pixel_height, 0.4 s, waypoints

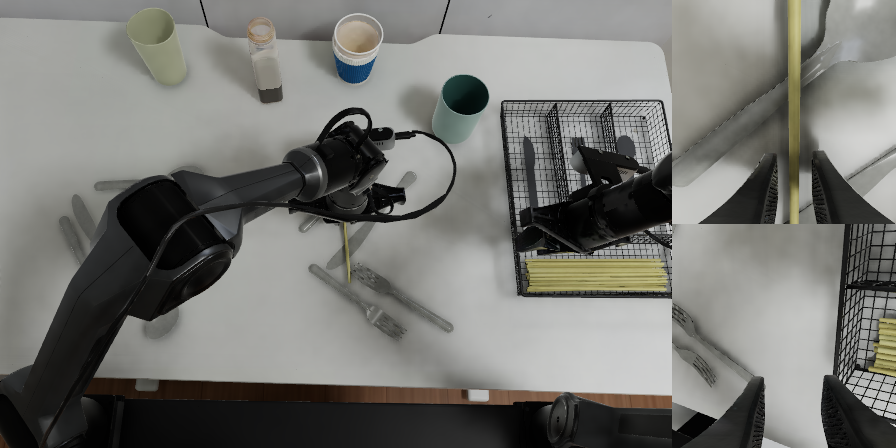R 277 724 231, -42 91 -1, 91 42 -2, 28. L 30 826 306, -1 100 3, 100 1 9, 16. Camera 845, 2 94 33, 100 -2 0

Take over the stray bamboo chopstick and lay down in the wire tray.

R535243121500500500501 L344216015501500499498
